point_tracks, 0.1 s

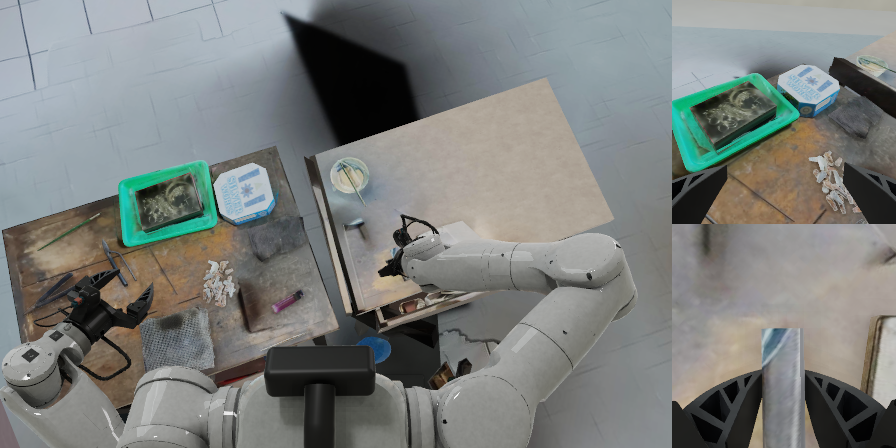R 162 98 1269, -10 6 99, 92 -38 11, 25. L -421 118 1068, 34 -54 77, 92 35 -16, 90. Camera 1246, -1 -31 -95
0: (414.3, 264.9, 1.150)
1: (393.7, 267.3, 1.266)
2: (410.4, 260.2, 1.271)
10: (91.6, 321.0, 0.976)
11: (155.4, 291.0, 1.059)
12: (109.7, 271.6, 1.077)

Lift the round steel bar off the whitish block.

0: (413.2, 265.2, 1.154)
1: (389.3, 269.0, 1.270)
2: (412.7, 259.0, 1.277)
